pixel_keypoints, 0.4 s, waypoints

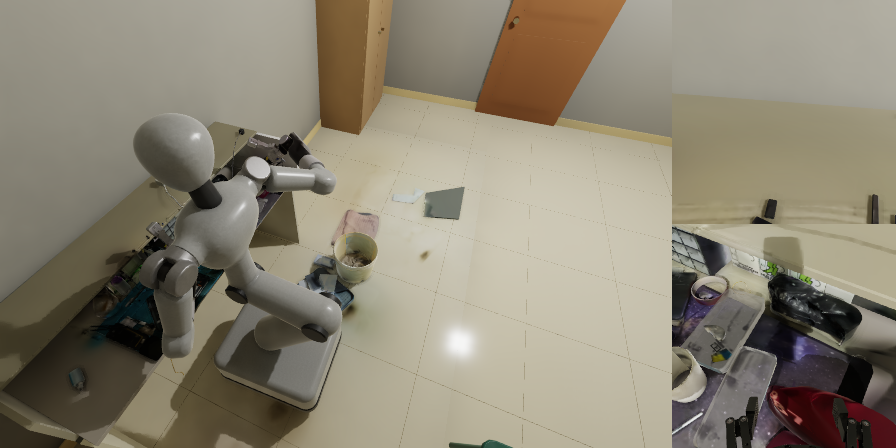R -433 -266 1661, -80 46 37, -13 -75 65, 69. L -798 64 1396, -86 -26 43, 46 -75 48, 9. Camera 1236, 0 -66 -75

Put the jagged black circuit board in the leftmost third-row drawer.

L334536500318522497315527503
